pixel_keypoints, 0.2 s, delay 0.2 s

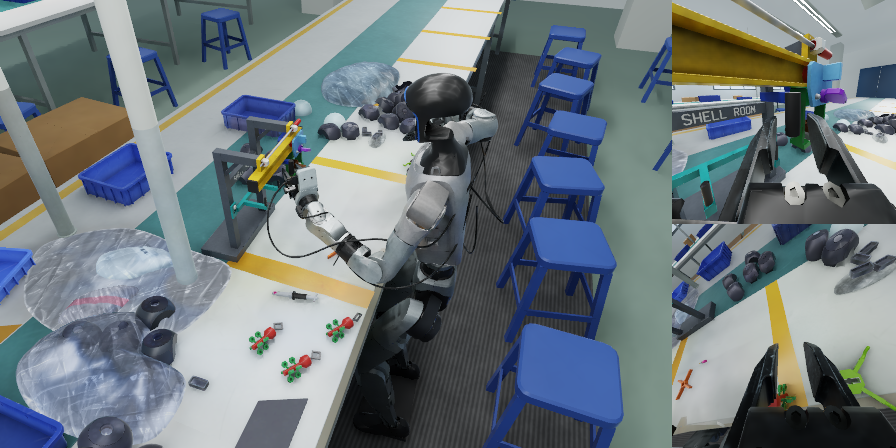R 242 -291 1580, -80 28 53, 51 -15 85, 25. L -121 -144 1231, -43 -78 45, 89 -28 36, 29. Camera 893, 0 -78 -63

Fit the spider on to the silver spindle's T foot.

R621388496589406519599401515 L473470500464415501445422499
